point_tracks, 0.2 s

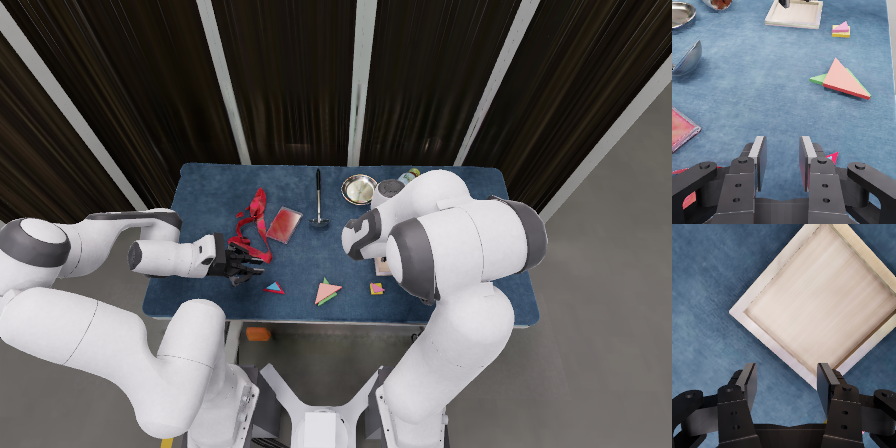R 130 88 1200, -1 53 85, 73 59 -35, 43. L -230 123 1131, 78 14 60, 24 83 -51, 24. Camera 1127, 1 -53 -85
0: (382.3, 232.8, 1.098)
1: (370.2, 246.5, 1.211)
2: (385.7, 258.8, 1.189)
10: (217.1, 262.7, 1.058)
11: (258.1, 272.9, 1.120)
12: (256.0, 259.5, 1.142)

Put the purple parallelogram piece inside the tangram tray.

0: (391.9, 227.0, 1.110)
1: (378.7, 241.5, 1.222)
2: (394.7, 253.2, 1.201)
10: (217.1, 262.8, 1.058)
11: (258.1, 272.9, 1.120)
12: (256.0, 259.4, 1.142)
